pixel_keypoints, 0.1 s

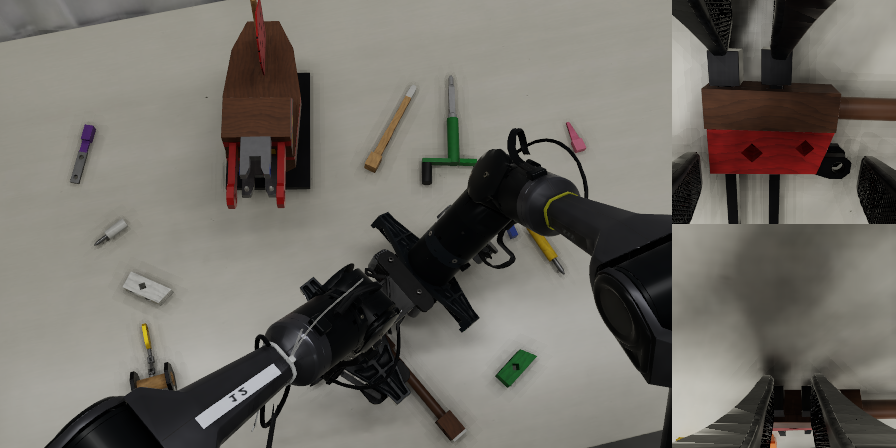R 68 97 907, -50 62 60, 62 74 -26, 19. L 21 149 876, 1 33 94, 63 73 -26, 84. Camera 904, 0 -33 -94

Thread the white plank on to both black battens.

R613530500546603499565636500 L494642465526723470469626470
